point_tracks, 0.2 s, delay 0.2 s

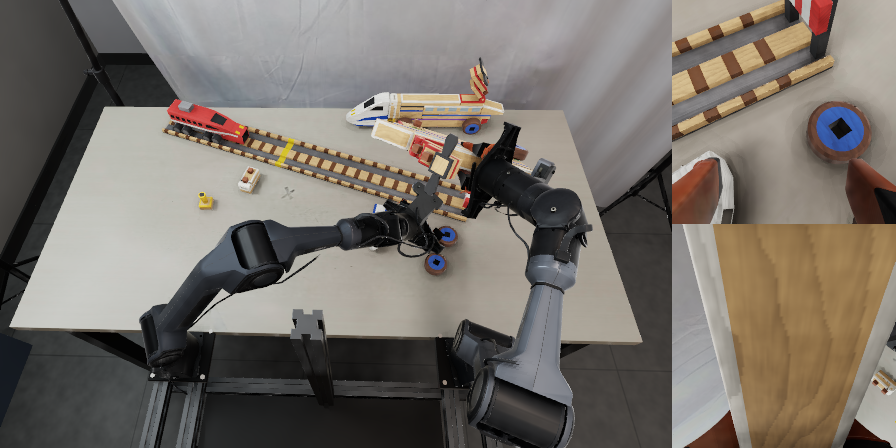R 229 -119 727, -33 -51 80, -29 86 42, 31. L 206 1 958, 52 -4 85, 66 66 -37, 71. Camera 903, -2 -50 -86
0: (510.6, 185.9, 0.631)
1: (471.4, 143.1, 0.716)
2: (459.1, 170.0, 0.737)
10: (404.9, 226.5, 0.855)
11: (438.7, 237.2, 0.941)
12: (410.0, 211.8, 0.975)

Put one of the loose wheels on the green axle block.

0: (510.5, 186.0, 0.631)
1: (469.7, 146.9, 0.719)
2: (460.6, 166.6, 0.735)
10: (415.5, 235.0, 0.857)
11: (449.8, 245.8, 0.940)
12: (421.0, 219.3, 0.976)
